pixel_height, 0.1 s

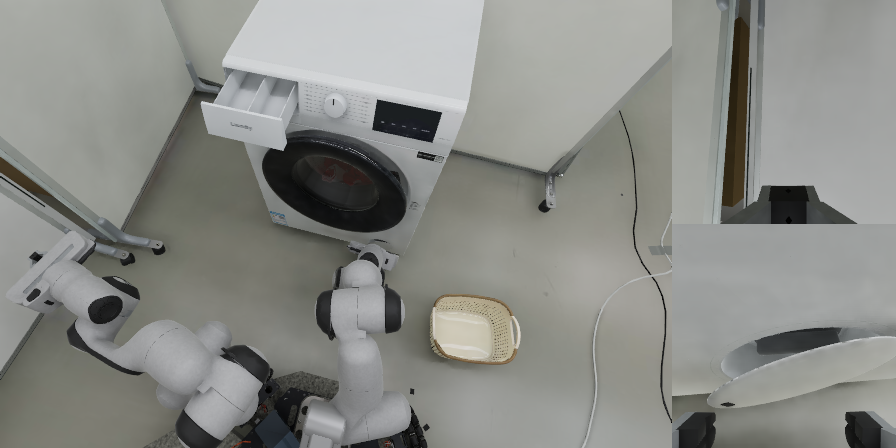R 158 1345 561, 18 84 51, 94 1 -34, 73. L -754 829 328, -85 14 50, -51 0 -86, 0. Camera 1444, 0 89 45, 100 0 0

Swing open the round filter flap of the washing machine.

R377256102501500498501 L036257615500500500500
